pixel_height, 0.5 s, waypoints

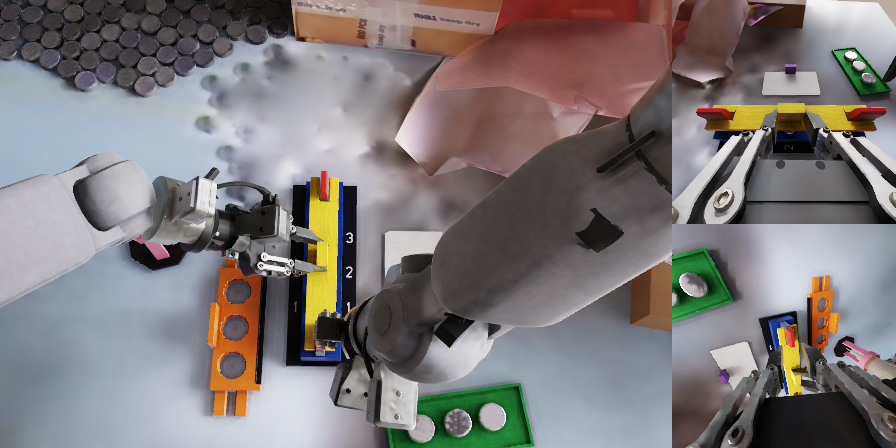R -5 873 175, -29 94 17, -95 -30 3, 30. L -21 916 289, 78 63 -2, -3 1 -100, 34. Camera 1002, 0 94 34, 100 0 0

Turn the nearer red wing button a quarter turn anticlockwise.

R327334113500500501499 L318260079499500501466
